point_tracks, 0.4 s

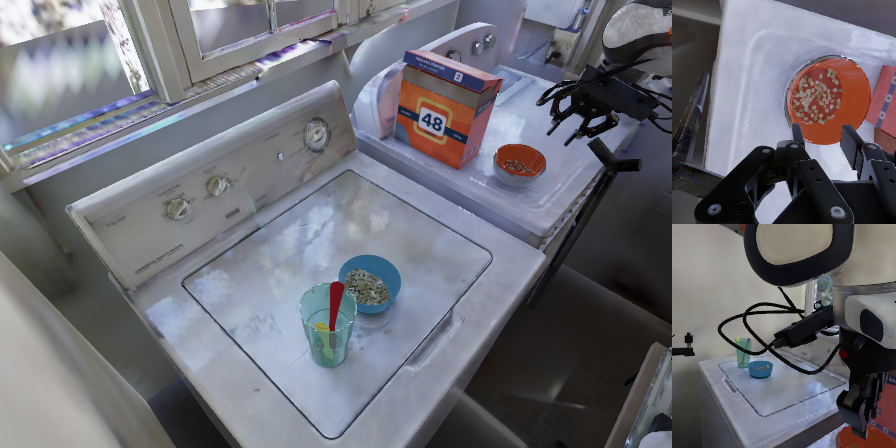R 509 -201 887, -22 56 80, -80 -57 18, 39. Camera 660, 0 -69 -72
0: (600.7, 91.2, 0.792)
1: (572.5, 142.2, 0.882)
2: (549.0, 128.6, 0.893)

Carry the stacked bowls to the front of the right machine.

0: (601.7, 89.2, 0.789)
1: (575.8, 141.3, 0.877)
2: (551.7, 128.4, 0.890)
